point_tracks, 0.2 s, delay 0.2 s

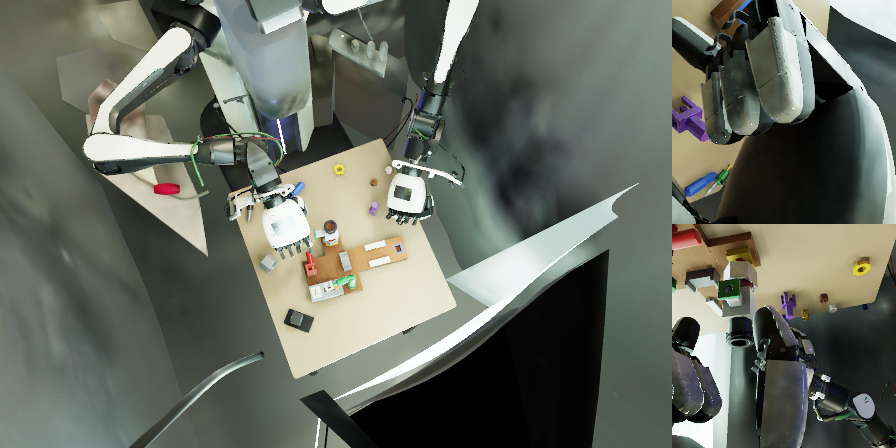R -72 10 1357, 72 3 69, -21 -94 26, 46, tips 42 109 67, 46 37 74, 22 75 5, 35 74 -9, 46 75 -28. L 195 -38 1496, -21 20 96, -35 90 -27, 26, tips 39 -100 72, 39 -48 74, 22 -73 14, 36 -74 -2, 51 -73 -16. Camera 1452, 0 -28 -96
0: (262.6, 227.2, 1.274)
1: (307.5, 242.3, 1.349)
2: (301.9, 214.9, 1.366)
3: (0.042, 0.109, 0.067)
4: (0.046, 0.037, 0.074)
5: (0.022, 0.075, 0.005)
6: (0.035, 0.074, -0.009)
7: (0.046, 0.075, -0.028)
10: (429.9, 197.3, 1.382)
11: (409.9, 217.0, 1.490)
12: (415.6, 200.8, 1.502)
13: (0.039, -0.100, 0.072)
14: (0.039, -0.048, 0.074)
15: (0.022, -0.073, 0.014)
16: (0.036, -0.074, -0.002)
17: (0.051, -0.073, -0.016)

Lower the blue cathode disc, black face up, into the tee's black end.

0: (262.5, 227.3, 1.274)
1: (307.7, 243.5, 1.348)
2: (301.6, 213.9, 1.367)
3: (0.043, 0.108, 0.067)
4: (0.046, 0.038, 0.074)
10: (425.6, 195.9, 1.390)
11: (405.6, 216.4, 1.498)
12: (411.3, 198.0, 1.511)
